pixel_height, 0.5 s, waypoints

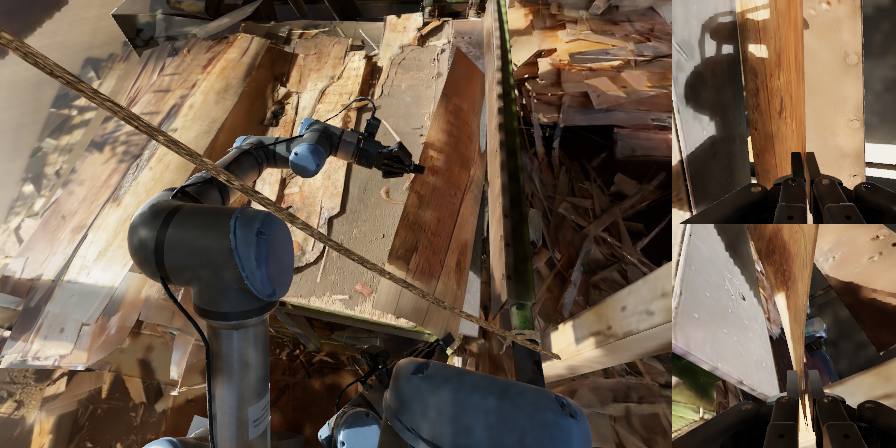R 148 762 158, 77 11 63, 37 -88 -30, 8. L 133 679 560, 92 28 -27, 26 -96 -9, 3. Camera 861, -10 85 52, 99 12 0

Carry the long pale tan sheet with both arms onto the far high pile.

R442336107502496504492 L411166200502496505497
